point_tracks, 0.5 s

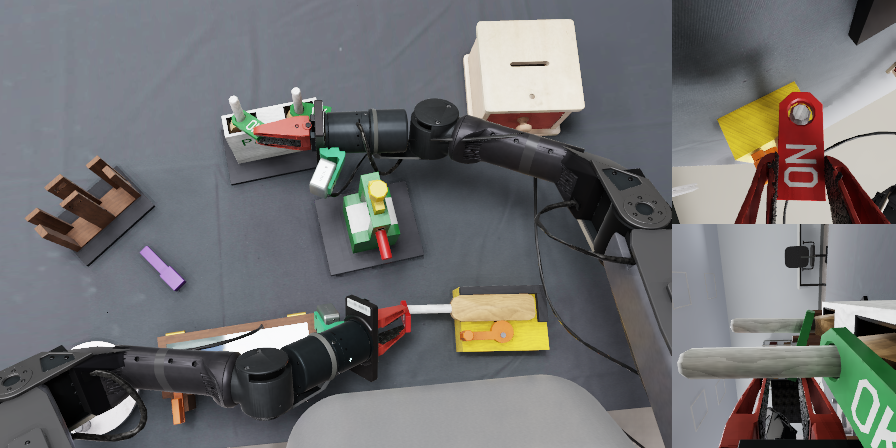R -95 -125 804, -100 4 -2, -1 24 97, 24. L 92 137 823, 74 -21 63, -1 -95 -30, 24. Camera 921, 0 -22 -98
0: (353.8, 129.1, 0.806)
1: (264.7, 126.1, 0.783)
2: (268.0, 138.7, 0.825)
10: (338.3, 351.7, 0.747)
11: (402.0, 307.5, 0.816)
12: (401.4, 336.0, 0.829)

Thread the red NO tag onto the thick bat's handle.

0: (353.8, 129.2, 0.807)
1: (264.7, 126.3, 0.783)
2: (268.0, 138.8, 0.825)
10: (343.5, 351.4, 0.748)
11: (406.6, 315.0, 0.821)
12: (406.3, 327.9, 0.827)
